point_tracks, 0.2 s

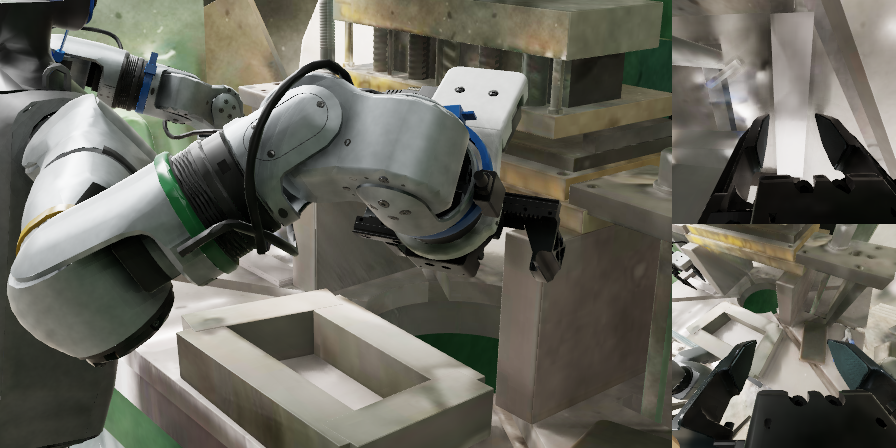R 93 19 626, 34 31 89, 90 16 -40, 82. L -108 29 1162, 19 97 17, -79 26 -55, 51. Camera 421, 0 -95 -32
0: (433.4, 191.4, 0.519)
1: (407.0, 241.0, 0.646)
2: (558.3, 268.0, 0.605)
10: (224.8, 150.5, 1.142)
11: (220.7, 256.2, 1.143)
12: (270.6, 240.3, 1.182)

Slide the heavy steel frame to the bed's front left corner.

0: (434.7, 202.8, 0.527)
1: (408.4, 253.0, 0.653)
2: (558.1, 279.7, 0.612)
10: (221.6, 141.2, 1.125)
11: (218.2, 248.7, 1.126)
12: (270.3, 232.1, 1.164)
